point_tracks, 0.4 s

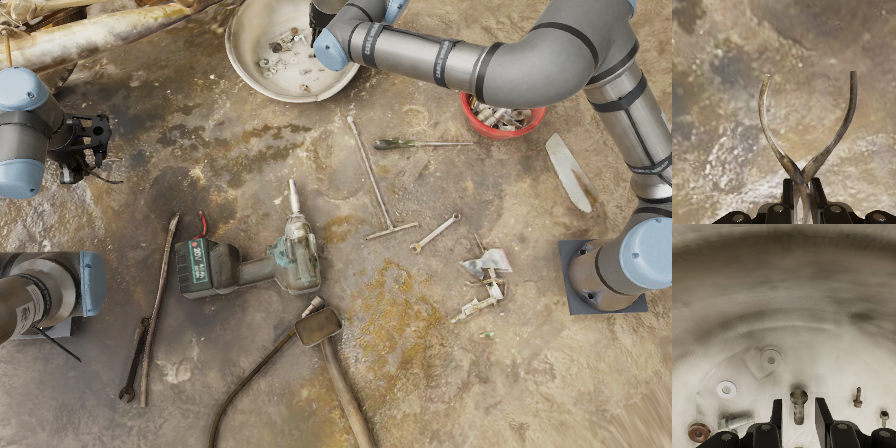R -46 -429 1292, -20 31 93, 26 93 -25, 26. L -531 -116 1111, -13 30 95, 8 95 -29, 15. Camera 1150, 1 -29 -96
0: (325.7, 15.2, 1.180)
1: (314.6, 40.5, 1.298)
2: (319.4, 56.4, 1.286)
10: (62.2, 143.3, 0.998)
11: (82.5, 176.3, 1.106)
12: (83.5, 161.0, 1.116)

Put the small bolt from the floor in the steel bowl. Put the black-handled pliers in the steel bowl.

0: (327.7, 13.3, 1.156)
1: (316.5, 39.4, 1.274)
2: (321.6, 55.7, 1.262)
10: (76.9, 136.3, 0.994)
11: (95.6, 165.0, 1.106)
12: (95.8, 156.0, 1.111)
